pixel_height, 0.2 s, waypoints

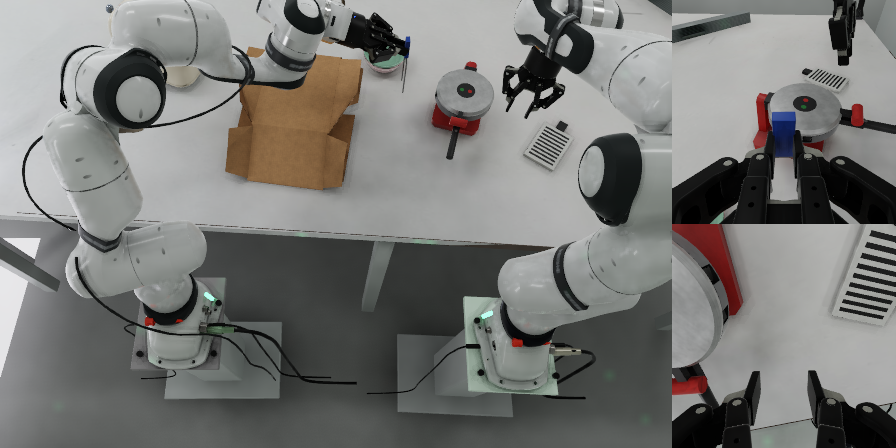R 439 977 733, -13 97 -23, 91 3 -41, 42. L 166 920 864, 91 42 1, 0 0 -100, 18. Camera 1129, 1 91 41, 100 -1 0

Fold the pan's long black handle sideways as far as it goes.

R506114158506499497499 L402048210500500500482
